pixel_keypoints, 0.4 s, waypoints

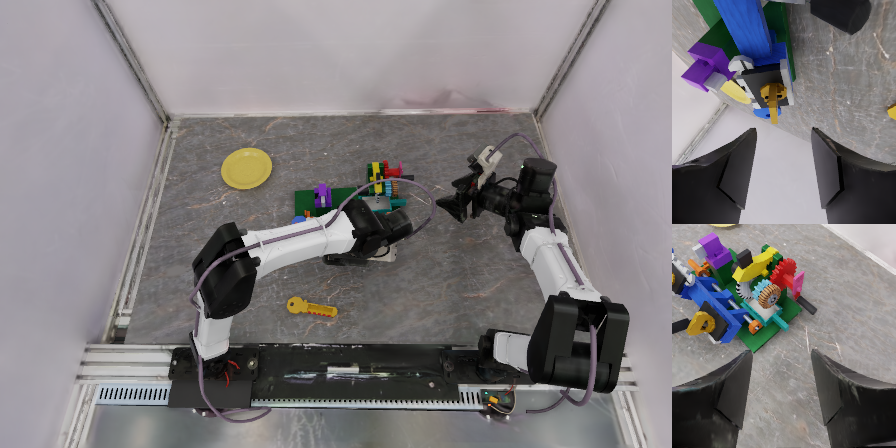R 253 -72 913, -71 -39 58, 65 -67 35, 60. L -20 31 932, -20 -1 98, -10 100 -1, 53. Camera 962, -3 -48 -88

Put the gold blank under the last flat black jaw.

R662482500603468501621437499 L464560495474610470479559502
